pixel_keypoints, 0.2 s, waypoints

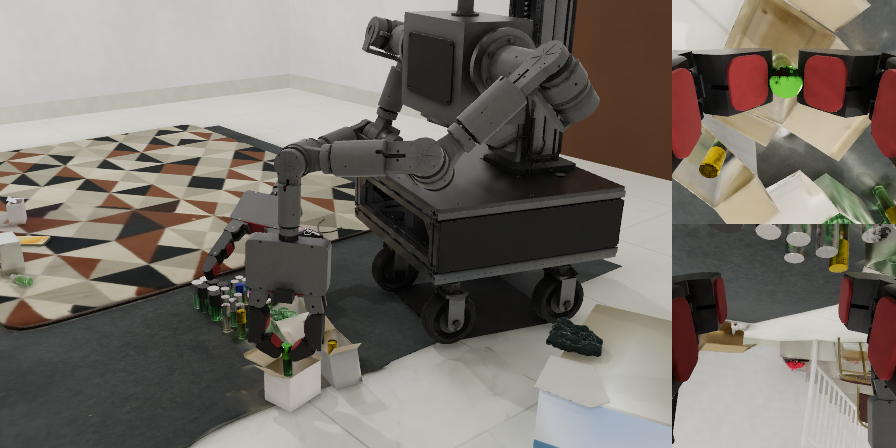R -278 140 1982, -36 73 -58, 92 19 -33, 106. L -109 299 1676, -4 94 35, -97 -11 20, 2. Camera 947, 0 -94 -34

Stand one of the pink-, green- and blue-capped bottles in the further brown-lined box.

R414529500375572500416587500 L452631501444701502458704501
